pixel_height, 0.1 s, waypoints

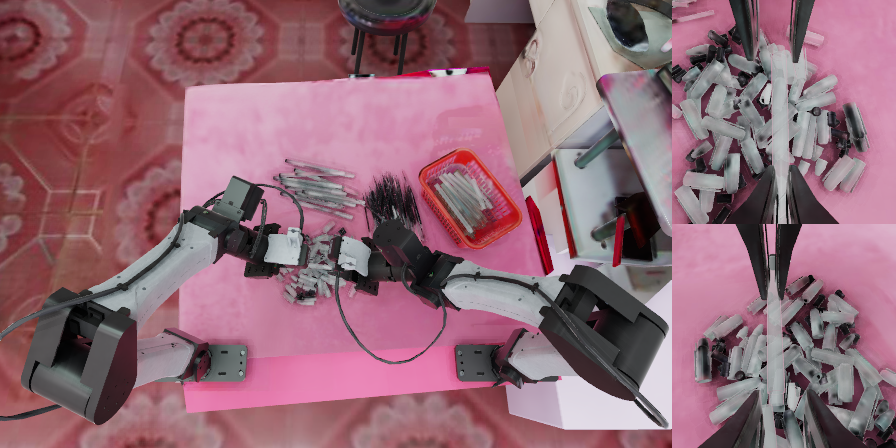R 8 796 184, -80 59 13, 15 -1 99, 25. L -82 793 192, 59 80 -8, -12 -1 -99, 8. Camera 862, 1 94 33, 100 -1 0

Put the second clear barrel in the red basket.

R329269064498498500501 L292263069500500500492
